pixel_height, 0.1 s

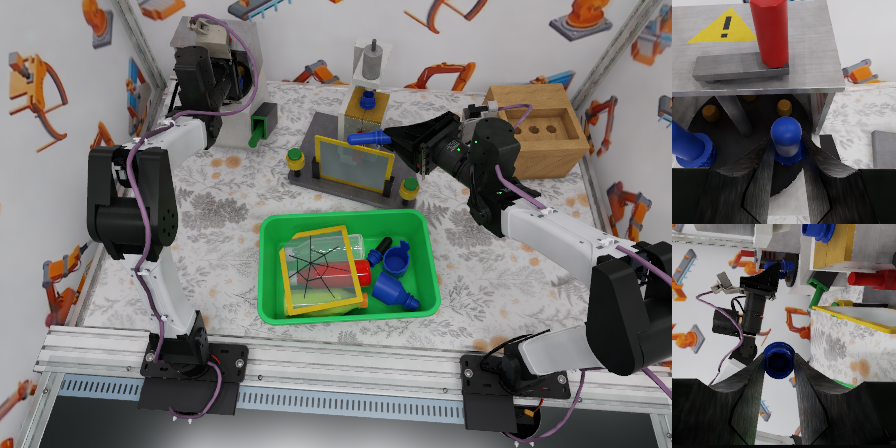R 114 593 506, -62 14 77, 18 98 -4, 24. L -225 646 727, 11 19 97, 99 1 -12, 22. Camera 850, 1 88 47, 100 -1 0

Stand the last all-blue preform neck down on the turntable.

R390127288507504515488 L232073204500500500489
